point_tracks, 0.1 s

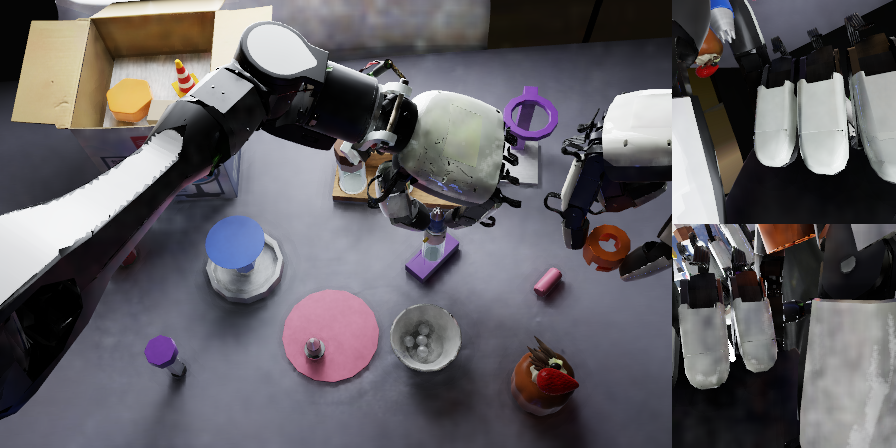R 230 24 612, -50 86 13, 79 51 -34, 31, tips 40 99 68, 43 42 73, 22 73 5, 37 71 -9, 48 71 -25. L 100 -2 705, 4 91 42, 100 -1 -8, 12, tips 45 -89 67, 44 -50 70, 22 -72 11, 34 -72 -3, 47 -70 -18. Camera 712, -8 -47 -88
0: (681.1, 129.3, 0.597)
1: (576.1, 236.3, 0.621)
2: (631.1, 267.5, 0.604)
3: (0.040, 0.099, 0.068)
4: (0.043, 0.042, 0.073)
5: (0.022, 0.073, 0.005)
6: (0.037, 0.071, -0.009)
7: (0.048, 0.071, -0.025)
10: (439.6, 103.3, 0.655)
11: (453.5, 221.8, 0.704)
12: (420.9, 222.0, 0.707)
13: (0.045, -0.089, 0.067)
14: (0.044, -0.050, 0.070)
15: (0.022, -0.072, 0.011)
16: (0.034, -0.072, -0.003)
17: (0.047, -0.070, -0.018)

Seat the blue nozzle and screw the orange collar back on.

0: (681.3, 129.3, 0.597)
1: (581.0, 238.8, 0.620)
2: (626.3, 264.5, 0.605)
3: (0.040, 0.100, 0.068)
10: (434.3, 112.7, 0.644)
11: (444.6, 226.2, 0.704)
12: (422.5, 226.5, 0.707)
